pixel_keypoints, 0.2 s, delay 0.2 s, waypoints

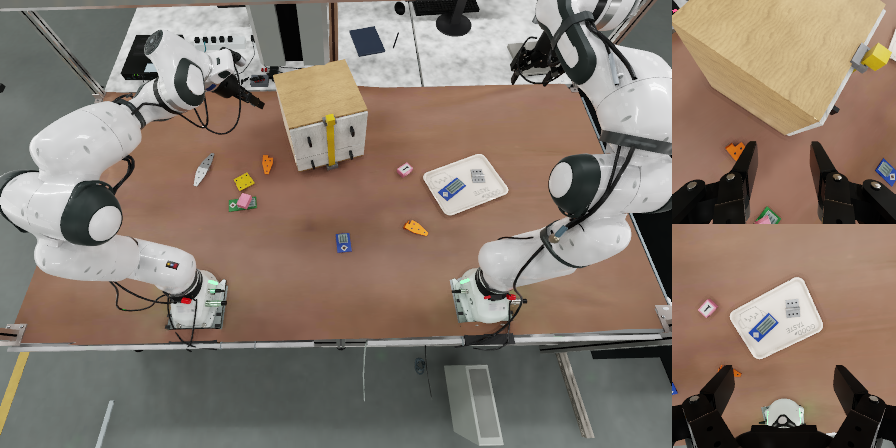R 576 -422 957, 1 44 90, 100 8 -5, 88. L -265 -404 1060, 48 8 87, 74 50 -45, 46. Camera 1192, -2 -41 -91

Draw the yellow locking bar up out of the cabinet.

L405310514442332497431317504
